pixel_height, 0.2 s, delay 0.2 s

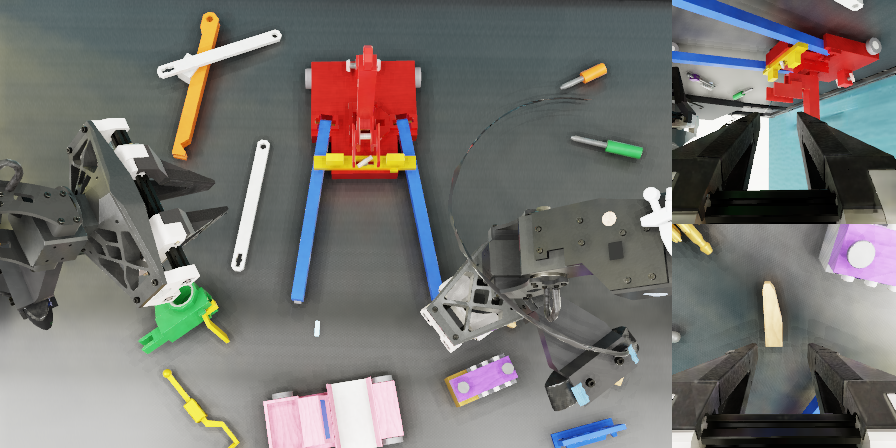R 140 756 139, -2 100 0, -82 -2 -58, 33. L -123 643 204, 63 71 32, -46 1 89, 23. Camera 780, -1 96 27, 100 1 0

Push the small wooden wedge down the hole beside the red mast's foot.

R491298013500499498501 L206201137500500500501
